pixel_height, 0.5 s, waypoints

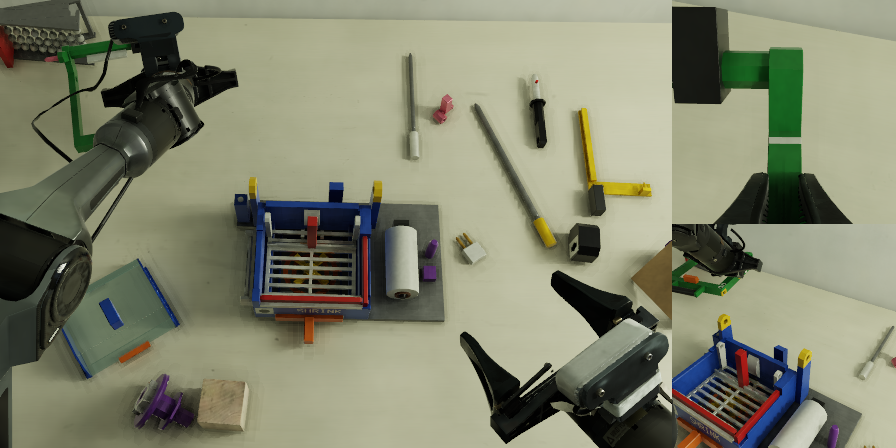R 182 577 179, -52 32 79, 83 -2 56, 99. L -186 758 557, -15 69 71, 98 -1 22, 15. Camera 849, 3 91 42, 100 -4 0

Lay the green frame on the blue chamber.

R532318271498505502501 L295110172507514495485
